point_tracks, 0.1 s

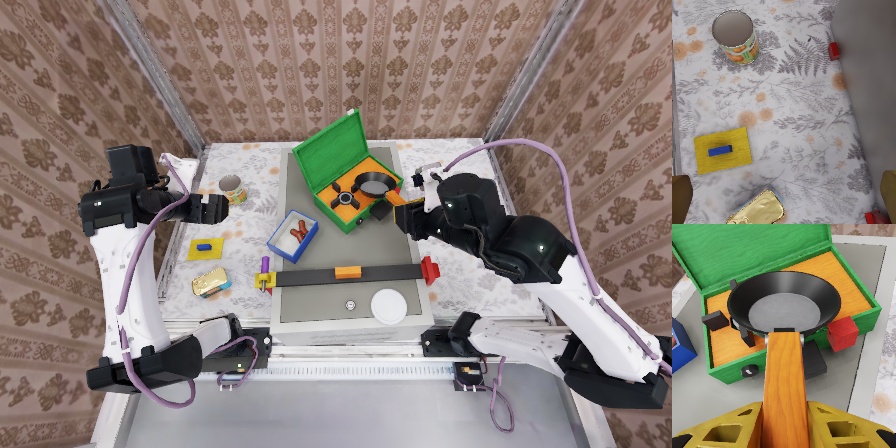R 141 -33 587, -43 -30 85, 89 -28 35, 20. L -309 -45 661, 11 -9 99, 99 10 -10, 93. Camera 845, -3 -50 -87
0: (449.6, 226.1, 0.485)
1: (396.8, 210.6, 0.580)
2: (412.4, 205.5, 0.594)
10: (166.0, 206.0, 0.542)
11: (225.4, 207.0, 0.655)
12: (179.2, 202.4, 0.667)

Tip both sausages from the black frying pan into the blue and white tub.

0: (472.6, 214.9, 0.468)
1: (416.5, 195.3, 0.560)
2: (424.2, 191.8, 0.567)
10: (166.0, 206.0, 0.542)
11: (225.5, 207.1, 0.655)
12: (179.3, 202.4, 0.667)
